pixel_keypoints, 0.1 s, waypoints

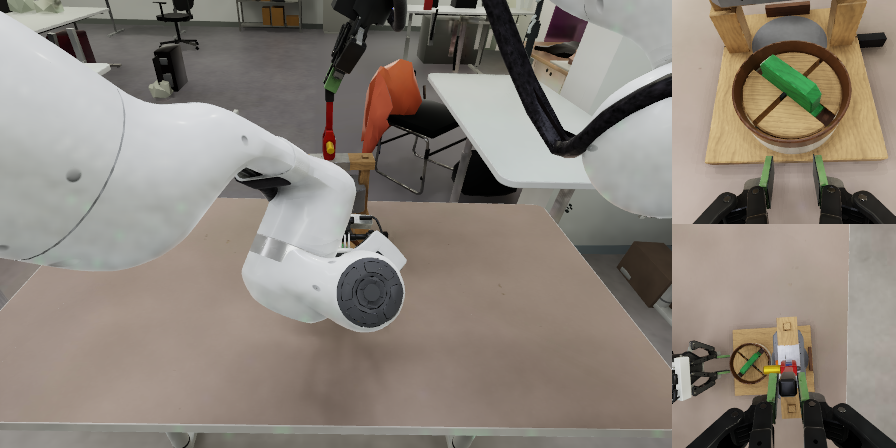R -7 -251 649, -44 74 51, -8 -60 79, 17. L 4 115 697, -9 14 99, 100 -4 9, 40. Camera 563, 3 -79 -61

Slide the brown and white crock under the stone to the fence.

R530185502498292512496287491 L509592501519589501485591500
